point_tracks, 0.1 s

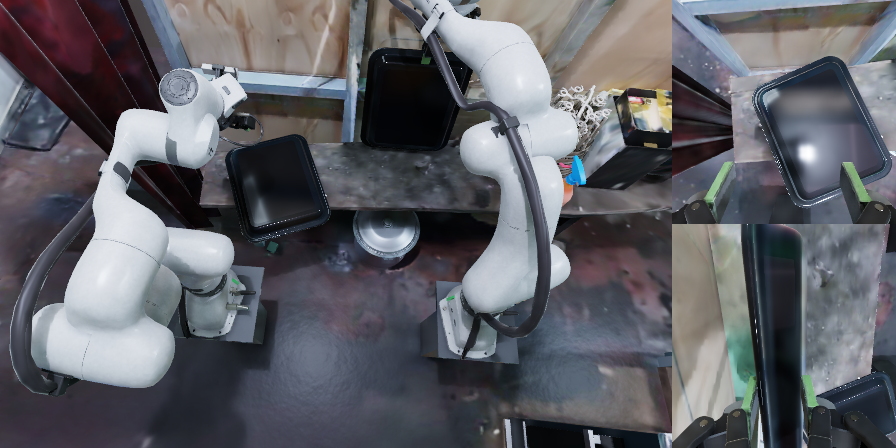R 263 -496 1142, -2 45 89, -9 89 -45, 36. L -281 -262 1035, -1 -5 100, 99 10 1, 86. Camera 1220, 2 -41 -91
0: (436.1, 16.7, 1.035)
1: (425.7, 48.2, 1.155)
2: (426.1, 61.3, 1.129)
10: (216.7, 115.3, 0.915)
11: (250.1, 127.5, 1.036)
12: (210.4, 123.4, 1.034)

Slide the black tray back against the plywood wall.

0: (435.2, 19.0, 1.041)
1: (424.9, 46.8, 1.166)
2: (425.5, 65.6, 1.132)
